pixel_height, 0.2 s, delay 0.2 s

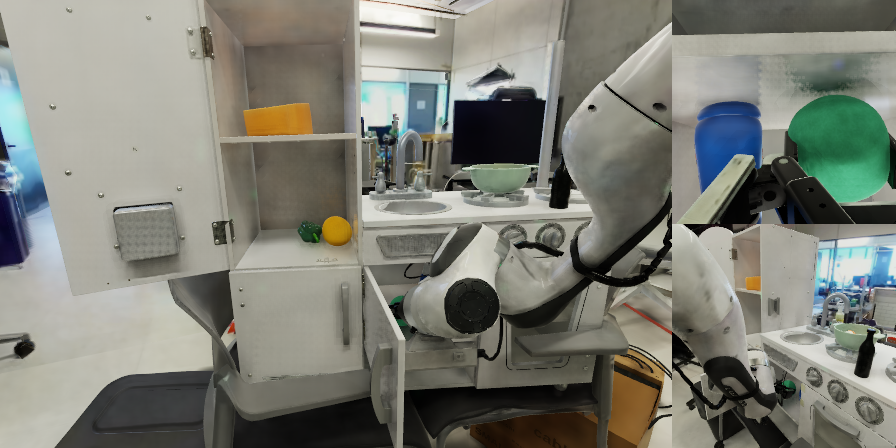R 138 377 666, -7 50 86, -100 0 -9, 52. Camera 411, -1 25 97, 100 3 0

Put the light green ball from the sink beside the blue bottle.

R402312031500501501460
